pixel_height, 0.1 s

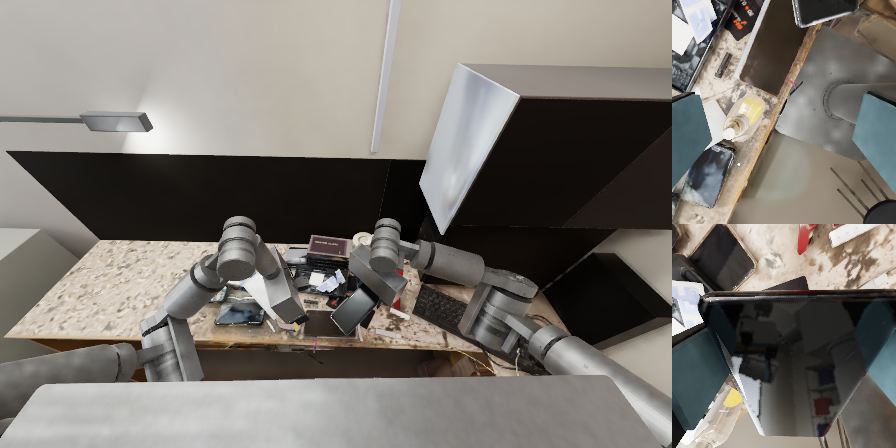R 111 615 337, 0 100 5, 67 3 -74, 73. L -91 557 273, 24 97 1, 41 -9 -91, 82. Base. Camera 774, 1 70 71, 100 -2 0

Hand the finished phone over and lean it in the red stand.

R378284172513487491489 L295302221501500500500
